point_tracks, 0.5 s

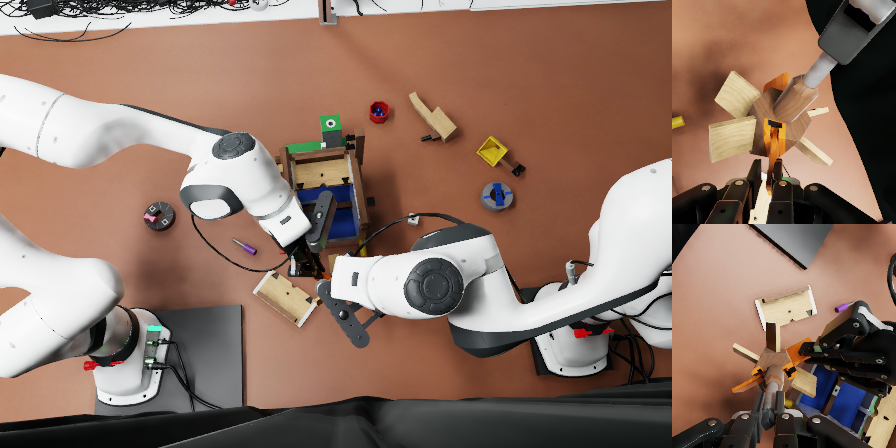R 33 115 879, -24 12 96, -58 -81 -4, 13. L -38 100 972, 36 64 68, -24 76 -60, 15. Camera 1171, -1 -35 -94
0: (373.4, 284.0, 0.763)
1: (358.2, 290.7, 0.880)
2: (348.3, 276.8, 0.878)
10: (294.0, 235.7, 0.891)
11: (315.7, 277.9, 0.961)
12: (320.1, 264.4, 0.982)

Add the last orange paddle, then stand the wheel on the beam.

0: (373.6, 283.3, 0.766)
1: (356.8, 287.3, 0.882)
2: (350.8, 278.8, 0.881)
10: (294.1, 236.3, 0.889)
11: (315.8, 279.1, 0.959)
12: (320.3, 265.3, 0.980)
